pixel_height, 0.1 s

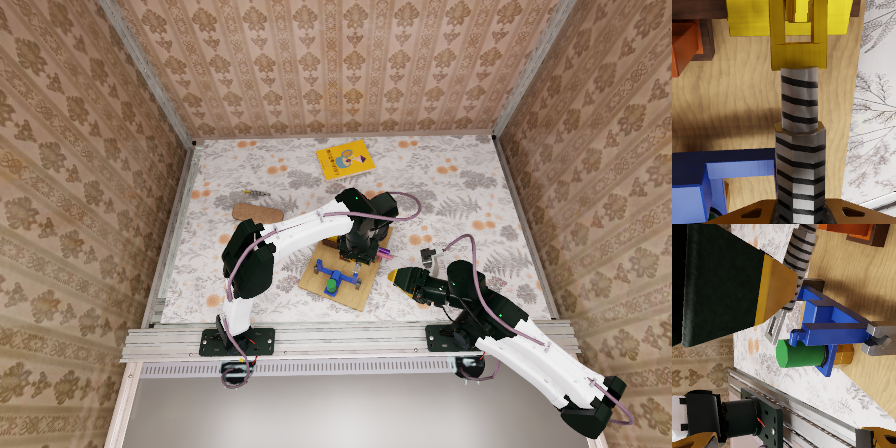R 129 804 288, -84 38 39, 42 91 3, 47. L 43 835 358, 8 99 -7, 93 -10 -35, 14. Camera 958, -2 87 49, 100 3 0

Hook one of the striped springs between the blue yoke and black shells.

R396280155500500500501 L359261122500501501496
